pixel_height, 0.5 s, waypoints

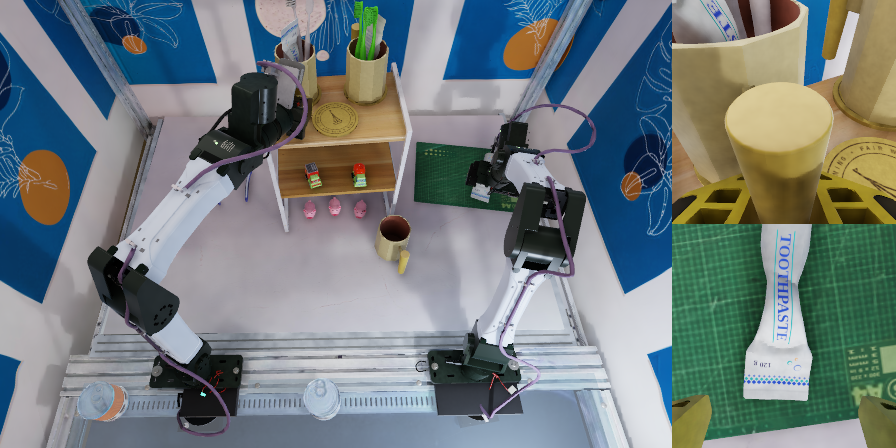R 407 887 633, 12 91 41, 96 0 -29, 76. L -81 563 608, 34 33 88, 93 0 -36, 19. Camera 960, -1 87 50, 100 1 0

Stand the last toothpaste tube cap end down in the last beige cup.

R489184072500501500501 L299099400502503499481
